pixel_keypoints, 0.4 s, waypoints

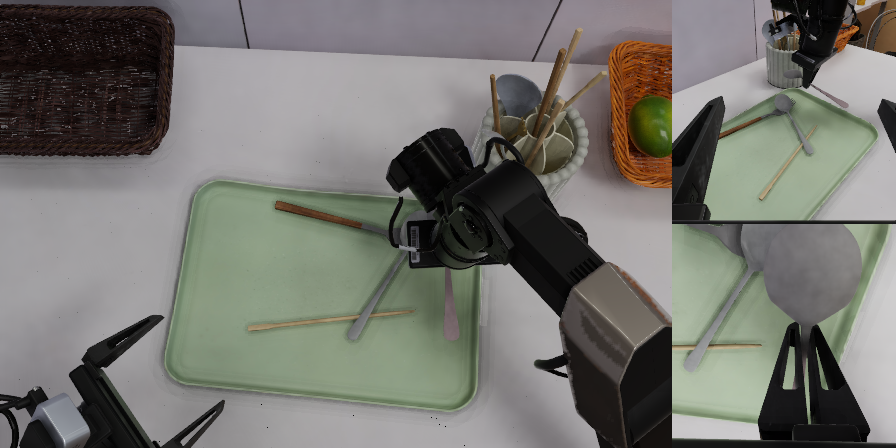R 130 33 885, -1 17 98, 100 -5 2, 5. L -139 130 685, 78 -60 16, 62 73 -28, 96. Camera 925, 0 -33 -94

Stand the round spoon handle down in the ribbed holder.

R733525390676469398694468400 L239839500387791499313636501
